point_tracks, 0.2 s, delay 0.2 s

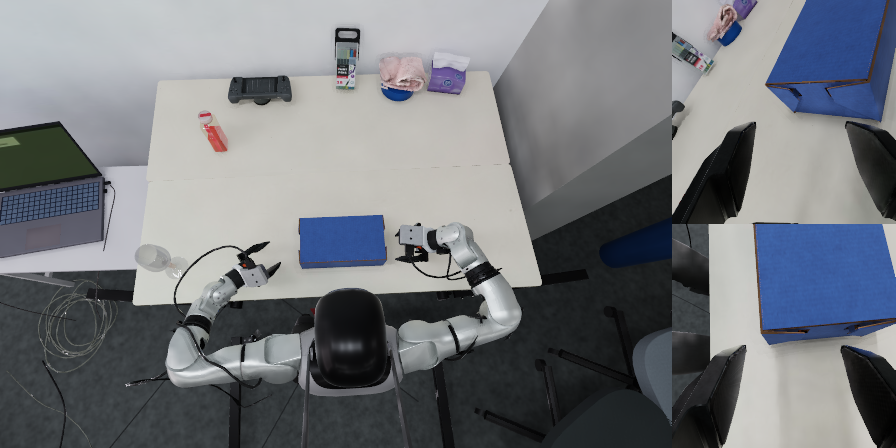R 168 61 914, -66 21 72, 6 -94 32, 59. L -171 83 912, 68 -48 55, 39 88 28, 59. Camera 1016, 0 -31 -95
0: (438.6, 238.9, 0.827)
1: (399.2, 261.3, 0.901)
2: (399.2, 232.8, 0.927)
10: (233.3, 280.7, 0.846)
11: (278.1, 267.6, 0.923)
12: (264.9, 242.1, 0.901)

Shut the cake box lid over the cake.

0: (445.6, 237.4, 0.818)
1: (404.8, 259.8, 0.892)
2: (404.5, 230.4, 0.916)
10: (233.2, 280.6, 0.846)
11: (278.2, 267.8, 0.923)
12: (264.9, 242.0, 0.901)
